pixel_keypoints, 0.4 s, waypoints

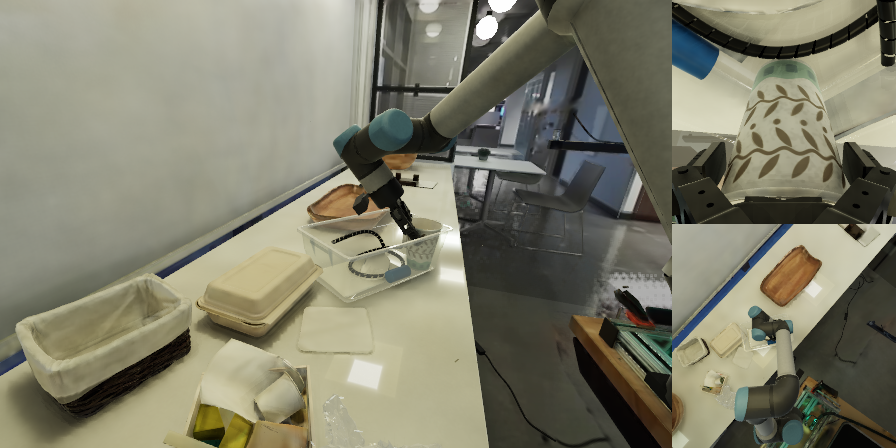R 199 27 802, 60 78 18, 15 -33 93, 80. Camera 375, 4 -94 -34

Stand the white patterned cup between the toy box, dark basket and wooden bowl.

R553419474583488477580471471
